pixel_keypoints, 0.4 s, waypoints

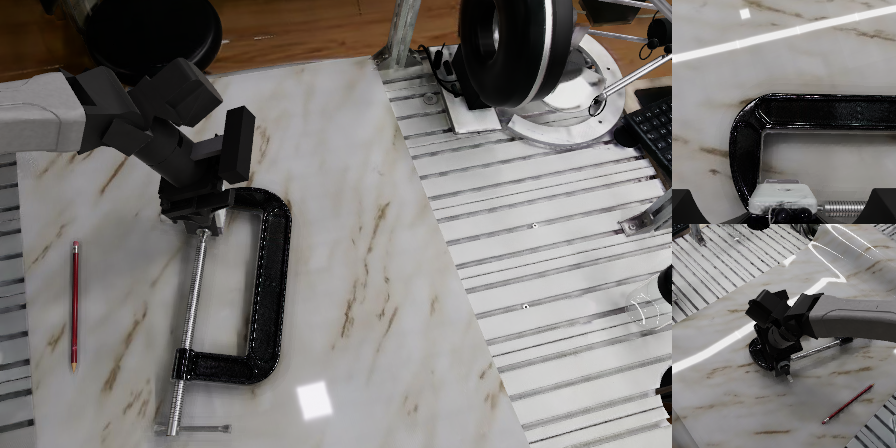R -185 -25 840, 43 42 80, -3 89 -45, 41. Camera 819, 7 -45 -89

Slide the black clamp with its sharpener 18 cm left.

R308326481377390463374409485
